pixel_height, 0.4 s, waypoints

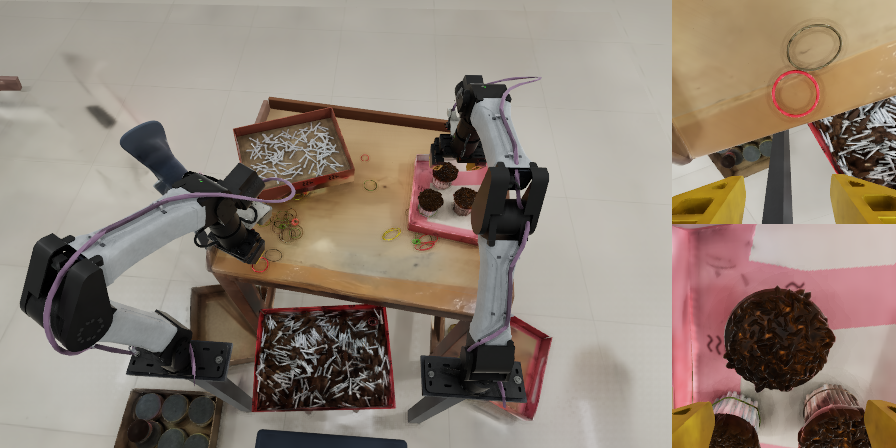R 293 777 646, 1 99 12, 100 0 -4, 72. L -204 778 406, 5 99 10, 88 0 -47, 40. Camera 881, 0 85 52, 100 0 0

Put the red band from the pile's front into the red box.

R482186141507493500501 L251252092501497500501
